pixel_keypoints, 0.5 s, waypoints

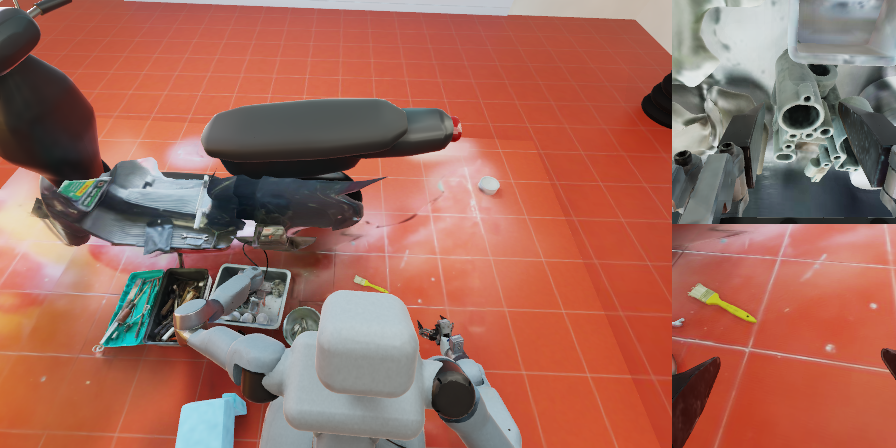R 394 399 1268, -16 -35 92, 98 -16 11, 101. L -453 379 1483, -35 50 79, -3 84 -55, 47. Camera 1512, 1 -54 -84

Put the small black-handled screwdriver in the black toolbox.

L411610439405631442410611445
